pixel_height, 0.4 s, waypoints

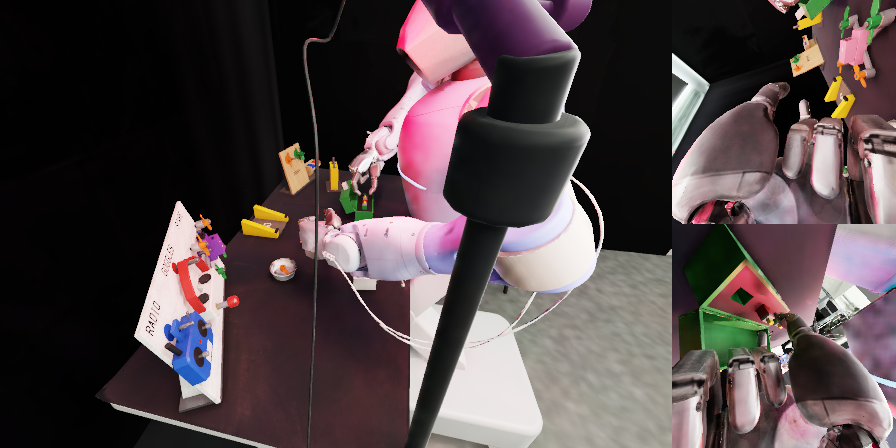R 107 506 971, 5 87 -49, 99 0 10, 30, tips -52 -69 199, -48 -107 199, -28 -75 101, -8 -76 93, 11 -84 84. L -43 423 674, 11 18 98, -86 51 0, 27, tips -48 77 195, -46 112 194, -28 79 96, -7 80 91, 13 87 82. Camera 597, 0 55 83, 100 0 0

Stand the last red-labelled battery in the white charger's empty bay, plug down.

R365199067500500500502t500499500i500501500m500500500 L320216173500500500503t500500500i500499500
